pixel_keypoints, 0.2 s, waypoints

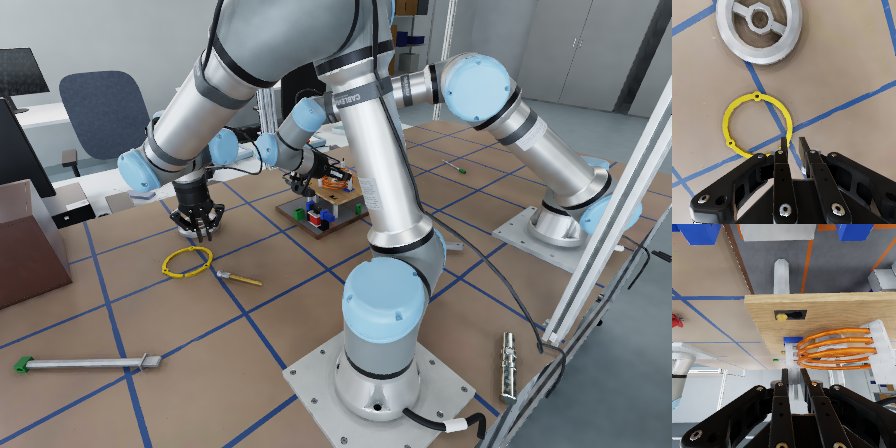R 31 -155 1055, 67 11 73, -65 -40 65, 19. L -352 34 886, 2 84 54, 97 -14 19, 19. Camera 579, -1 -84 -54

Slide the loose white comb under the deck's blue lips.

R483415500516432495504424505 L359460500379517501360520499
